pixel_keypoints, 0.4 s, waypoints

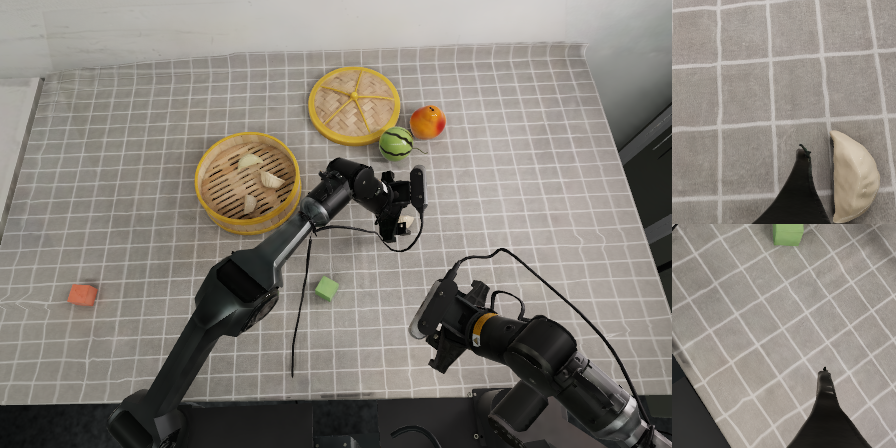R 155 148 699, -34 2 94, 53 -82 21, 40. L 143 -15 908, 54 28 80, -2 95 -32, 61. Camera 872, -1 -38 -92

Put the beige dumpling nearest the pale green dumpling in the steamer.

R644661500586664499605612501 L541465517565517518565473514
